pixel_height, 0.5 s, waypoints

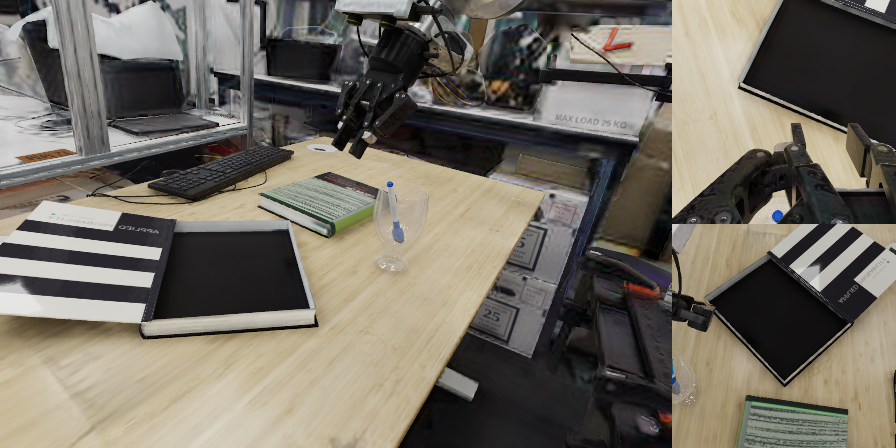R 33 149 595, -42 85 -32, -59 1 80, 36. Camera 359, 4 42 91, 99 -10 0

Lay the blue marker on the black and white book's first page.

R389155198503495497501
